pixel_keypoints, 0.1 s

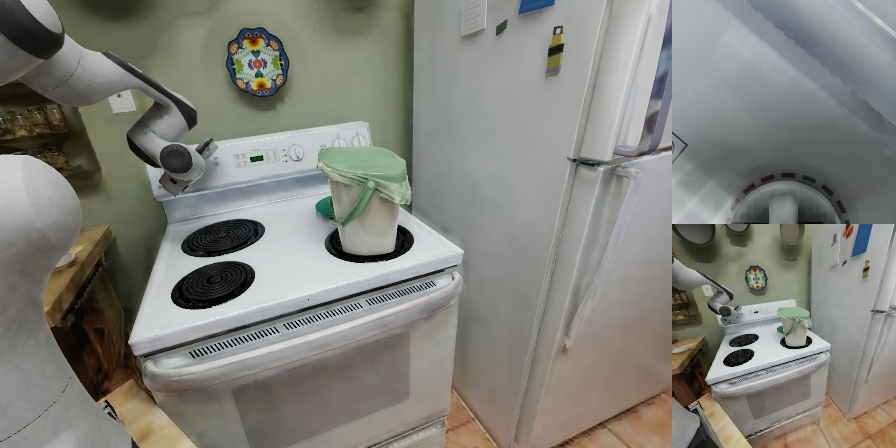R -446 -173 1046, -25 -7 96, -61 79 -10, 12. Camera 438, -9 -90 -43

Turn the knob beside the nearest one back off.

R354411497364415498357419496
